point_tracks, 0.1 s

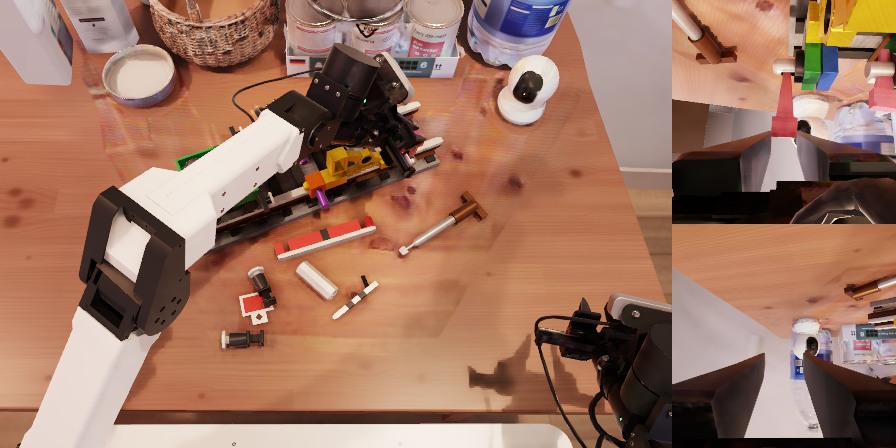R 317 104 667, 14 -46 88, -98 -19 6, 28. L 116 -130 802, 73 0 68, -40 -81 43, 19. Camera 784, 3 -44 -90
0: (628.7, 378.9, 0.562)
1: (615.9, 313.4, 0.666)
2: (576.2, 305.7, 0.668)
10: (356.9, 125.6, 0.720)
11: (408.8, 125.5, 0.810)
12: (421.3, 145.2, 0.793)

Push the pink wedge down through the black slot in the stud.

0: (628.6, 378.9, 0.562)
1: (615.5, 313.3, 0.666)
2: (576.6, 305.7, 0.668)
10: (358.0, 126.1, 0.724)
11: (411.0, 129.6, 0.812)
12: (419.5, 143.1, 0.800)
